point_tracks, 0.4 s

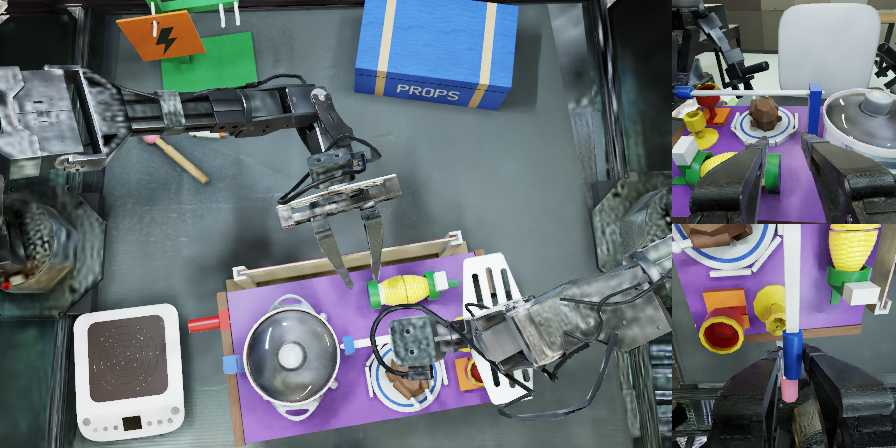R 176 119 732, 1 14 99, -16 -98 14, 14. L 32 64 753, 26 96 -12, -96 26 -4, 25. Camera 949, -1 -21 -98
0: (510.8, 326.1, 0.614)
1: (486.3, 337.6, 0.730)
2: (480.9, 309.5, 0.735)
10: (336.1, 183.5, 0.767)
11: (344.3, 281.3, 0.752)
12: (379.5, 271.6, 0.754)

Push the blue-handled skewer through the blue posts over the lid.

0: (498.2, 326.0, 0.612)
1: (474.2, 332.1, 0.729)
2: (471.0, 315.3, 0.732)
10: (336.0, 183.7, 0.767)
11: (344.0, 281.5, 0.752)
12: (379.6, 271.7, 0.754)
